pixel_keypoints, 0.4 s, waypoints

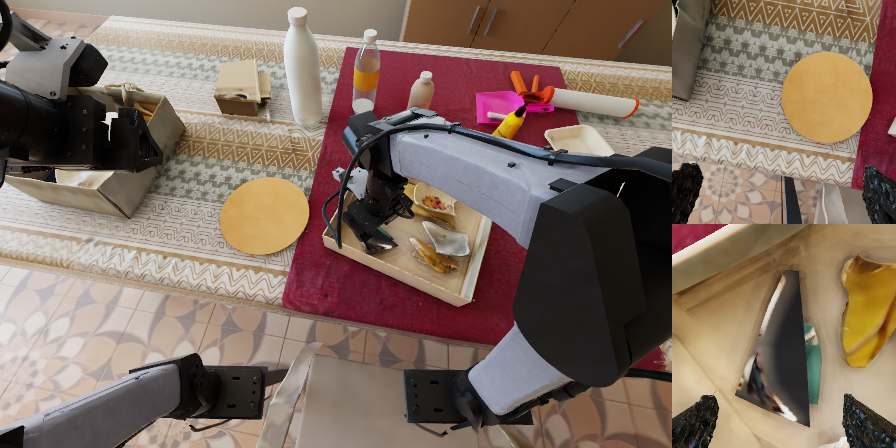R 79 5 560, 1 46 89, 78 -56 28, 77. L -274 -86 338, 2 2 100, 100 1 -2, 94. Camera 556, 0 -46 -89

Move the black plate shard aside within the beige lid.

R541478605519536589549502582 L163339499
